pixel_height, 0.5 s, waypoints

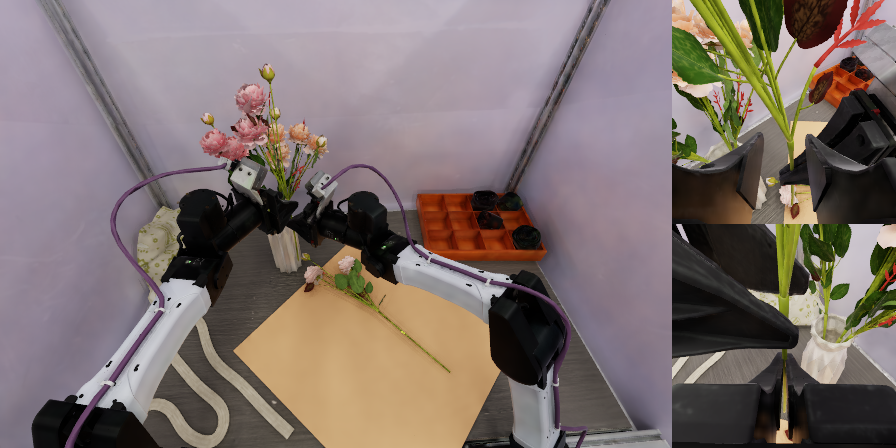R -116 527 505, -90 -1 44, 44 -1 90, 4. L -119 459 506, 59 -1 81, 81 3 -59, 39. Camera 831, -2 73 69, 100 3 0

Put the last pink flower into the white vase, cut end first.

R292223300499500499496 L287198376497500498501
